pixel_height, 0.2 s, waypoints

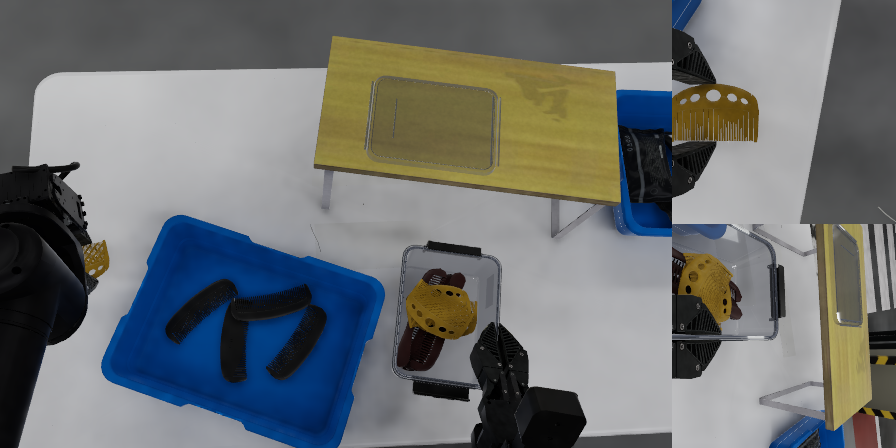R 229 741 111, 8 57 81, 99 5 -13, 4. L -314 800 220, 0 100 0, -28 0 96, 55. Camera 869, 4 94 33, 100 -4 0

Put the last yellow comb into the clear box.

R495338128500500500496 L085258089500504500487
